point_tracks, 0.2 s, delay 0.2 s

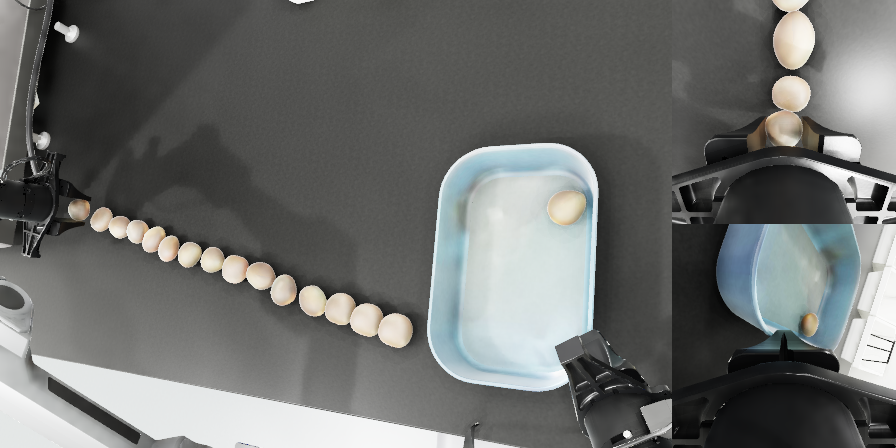R 231 110 579, 4 -55 83, -63 -67 -41, 0. L -422 -24 1054, 38 9 92, -26 97 1, 35. Camera 693, -52 -23 -83
0: (639.8, 461.3, 0.479)
1: (598.0, 353.4, 0.583)
2: (587.7, 340.3, 0.575)
10: (16.8, 200.6, 0.944)
11: (73.9, 226.0, 1.055)
12: (82.4, 193.2, 1.054)

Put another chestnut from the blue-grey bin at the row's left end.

0: (639.7, 461.1, 0.479)
1: (597.9, 353.2, 0.583)
2: (587.6, 340.1, 0.575)
10: (14.1, 200.3, 0.955)
11: (71.1, 219.0, 1.067)
12: (76.8, 197.5, 1.066)
